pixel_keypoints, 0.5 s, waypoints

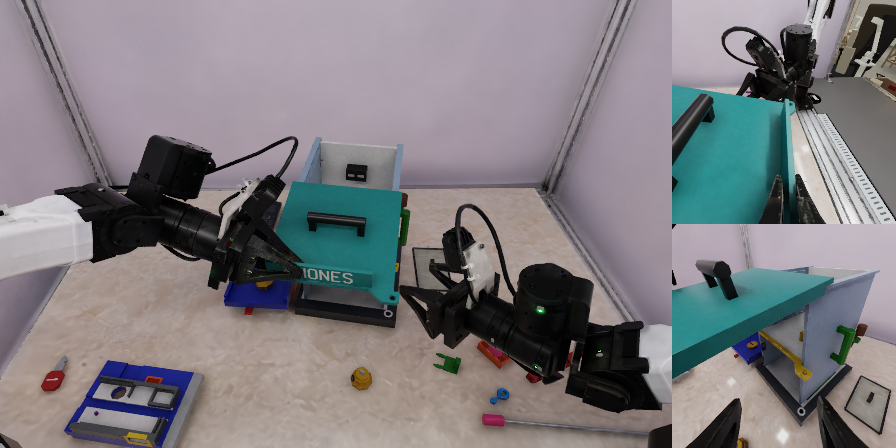R 123 82 614, -65 -34 68, 75 -41 52, 59. L -53 54 539, 94 35 5, -16 55 -82, 10. Camera 664, 0 -76 -65

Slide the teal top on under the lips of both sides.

R662648500567607498604566502 L370492507458546510463527500
